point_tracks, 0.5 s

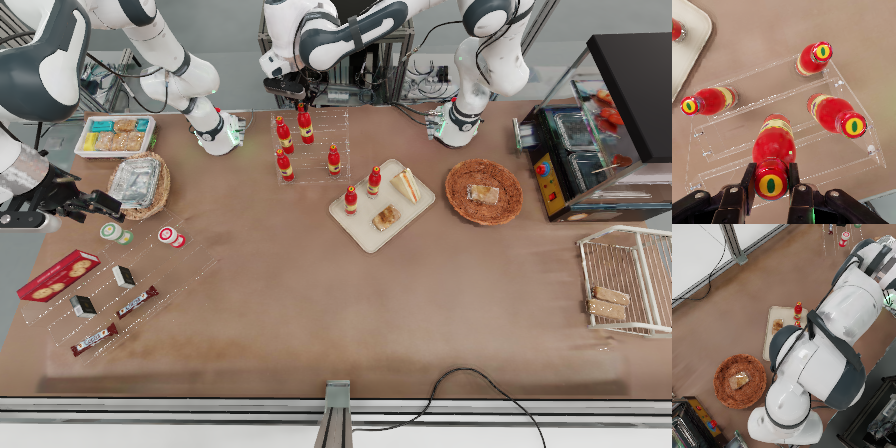R -118 -402 983, 4 37 93, -95 -26 14, 29. Camera 1067, -3 -37 -93
0: (295.9, 77.9, 0.871)
1: (308.5, 108.7, 0.979)
2: (295.0, 105.8, 0.986)

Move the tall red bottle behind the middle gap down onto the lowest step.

0: (296.4, 77.3, 0.869)
1: (304.9, 107.5, 0.979)
2: (299.4, 106.3, 0.982)
